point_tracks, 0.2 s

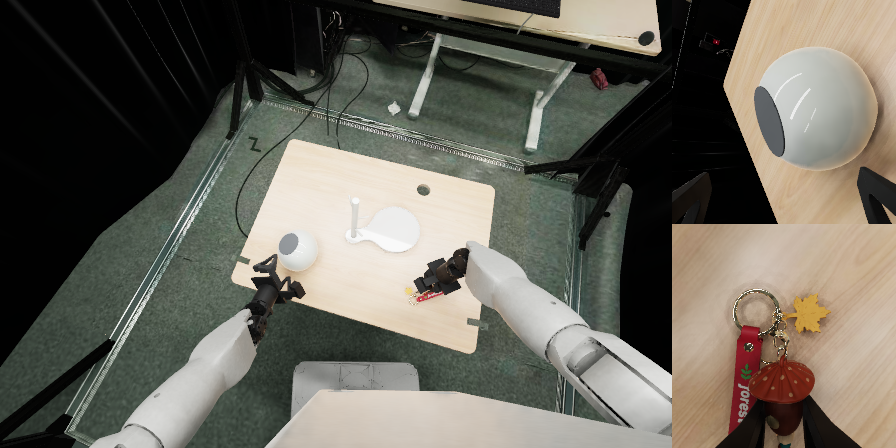R 291 196 1042, -30 51 81, -41 -83 37, 23. L -163 131 980, 25 -60 76, 31 80 52, 89. Base. Camera 1064, -1 -40 -92
0: (450.6, 271.3, 0.945)
1: (432.2, 292.5, 1.034)
2: (425.2, 280.2, 1.050)
10: (264.1, 299.9, 0.888)
11: (287.9, 281.5, 1.008)
12: (273.3, 254.7, 0.951)
base: (0.000, 0.000, 0.000)

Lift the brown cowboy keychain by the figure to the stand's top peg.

0: (448.7, 268.6, 0.927)
1: (427.4, 286.4, 1.021)
2: (424.0, 280.6, 1.028)
10: (262.1, 298.2, 0.880)
11: (288.7, 281.6, 0.999)
12: (272.9, 253.5, 0.947)
